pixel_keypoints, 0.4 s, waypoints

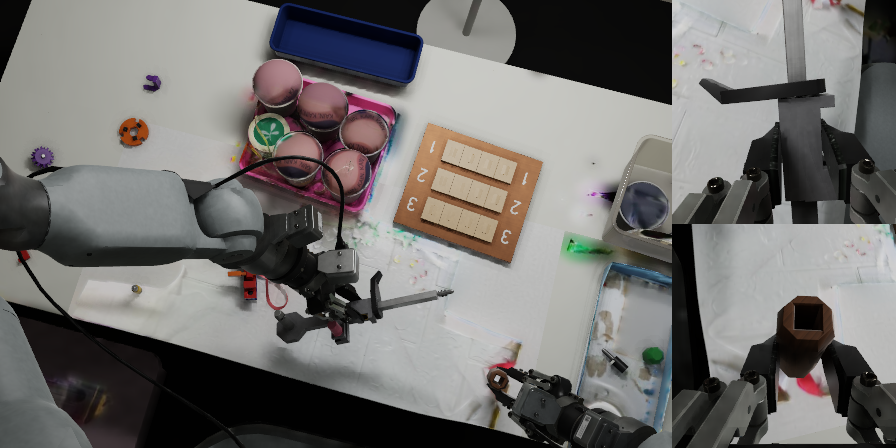R 236 226 1203, -50 -23 83, 43 -90 1, 28. L 32 128 1213, 55 45 70, 3 83 -56, 24. Camera 1317, 0 -22 -97

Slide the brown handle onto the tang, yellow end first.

R719741474659717480658698476 L475582500521639507520621495
